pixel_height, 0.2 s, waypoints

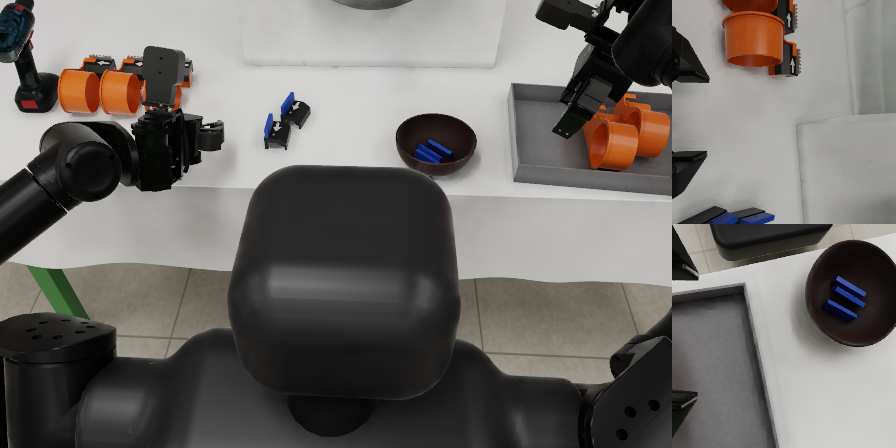R 346 594 761, -32 94 10, 37 3 93, 87. L -242 637 815, 6 45 89, 99 7 -11, 60. Camera 685, -1 74 68, 100 2 0

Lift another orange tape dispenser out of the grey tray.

R586123089498491489499 L233128054483500498500
